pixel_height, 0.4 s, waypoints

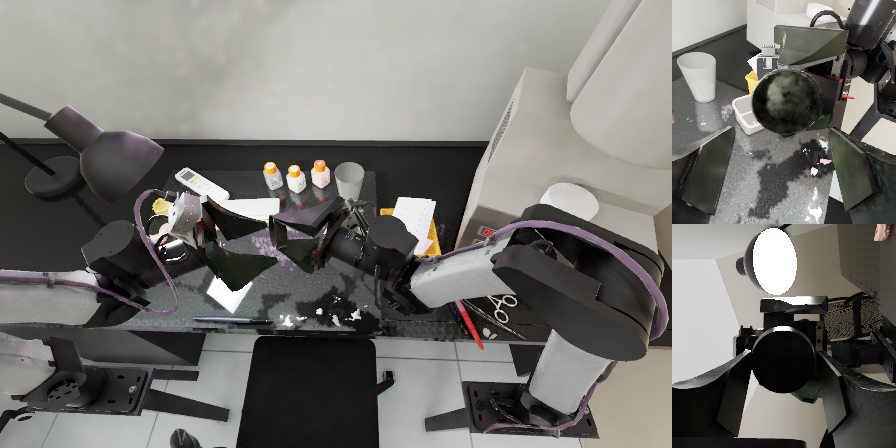R -105 448 302, -88 -7 48, -19 96 -22, 60. L -141 461 291, 92 -9 37, 36 -16 -92, 87. Camera 645, -2 82 57, 100 3 0

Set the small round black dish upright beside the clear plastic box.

R283231197500500500485 L271231202505499496500
